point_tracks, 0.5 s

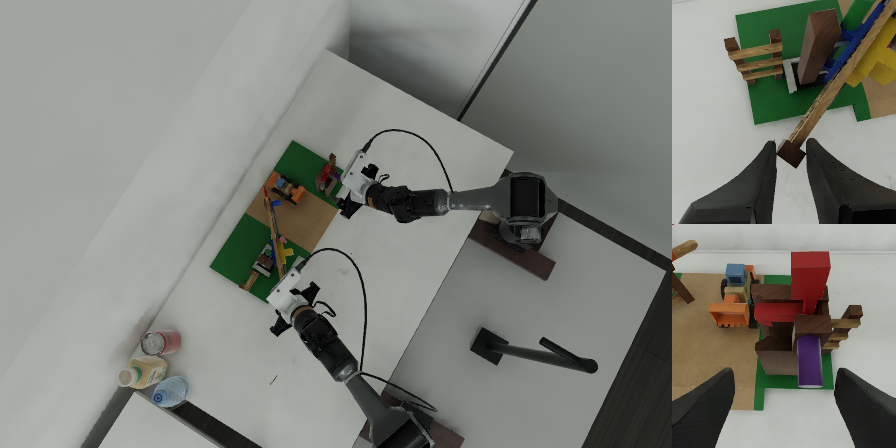R 17 -92 1358, -59 -24 78, 52 -84 14, 68. L -119 176 1290, -38 -21 90, 68 -73 12, 20. Camera 1440, 0 -17 -99
0: (373.4, 196.4, 1.265)
1: (333.4, 201.7, 1.352)
2: (351.8, 172.4, 1.364)
10: (302.4, 316.9, 1.182)
11: (291.6, 292.3, 1.292)
12: (280.1, 304.8, 1.288)

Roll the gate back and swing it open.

0: (373.4, 196.3, 1.265)
1: (333.5, 201.7, 1.352)
2: (351.7, 172.4, 1.364)
10: (303.2, 316.0, 1.184)
11: (292.2, 292.4, 1.295)
12: (281.2, 304.1, 1.290)
